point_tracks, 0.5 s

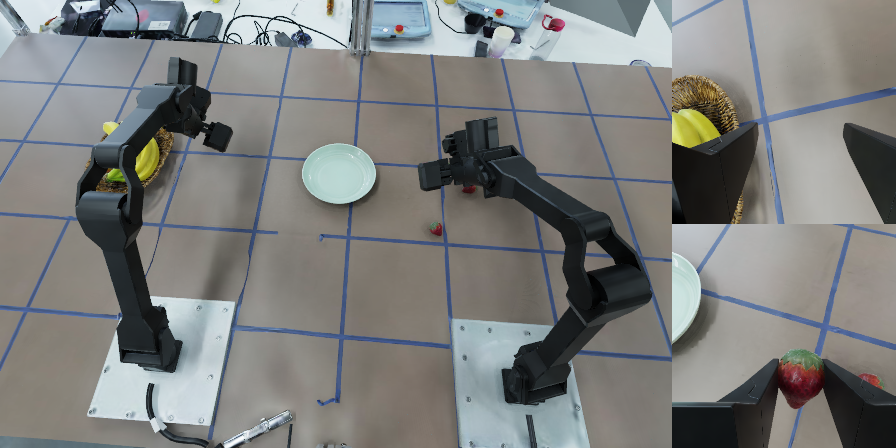R 264 -132 897, -15 -19 97, 97 -20 11, 25. L -352 -231 949, -16 0 99, 92 36 15, 59. Camera 853, 1 -47 -88
0: (471.7, 171.5, 0.780)
1: (437.6, 170.6, 0.894)
2: (455.4, 167.1, 0.899)
10: (185.5, 120.1, 0.831)
11: (212.0, 139.0, 0.955)
12: (181.7, 126.6, 0.943)

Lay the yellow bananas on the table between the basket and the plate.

0: (471.7, 171.5, 0.780)
1: (438.9, 170.4, 0.894)
2: (454.2, 167.4, 0.899)
10: (113.5, 113.3, 0.803)
11: (146.4, 126.9, 0.929)
12: (112.2, 132.5, 0.910)
